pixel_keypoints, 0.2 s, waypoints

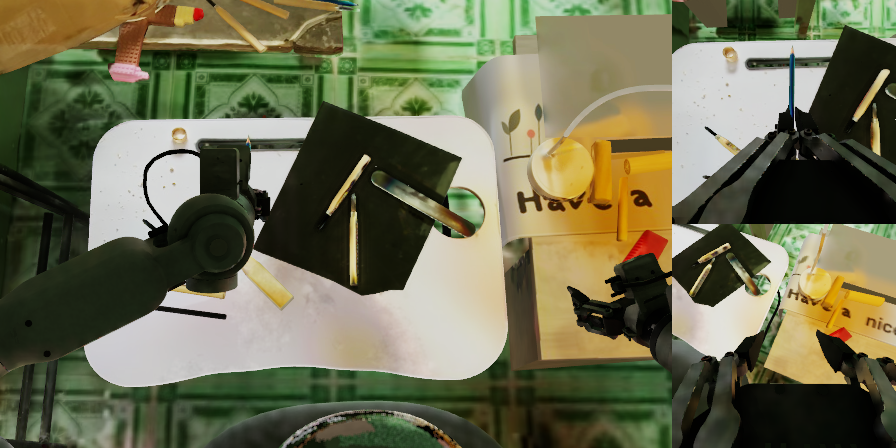R 340 73 1098, -23 -30 93, 92 -37 10, 69. L -132 -46 1211, 2 -20 98, 100 3 -1, 6. Camera 1220, 0 -25 -97

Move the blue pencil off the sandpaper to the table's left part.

R809637500725603500788563500 L362457503375436503361440502
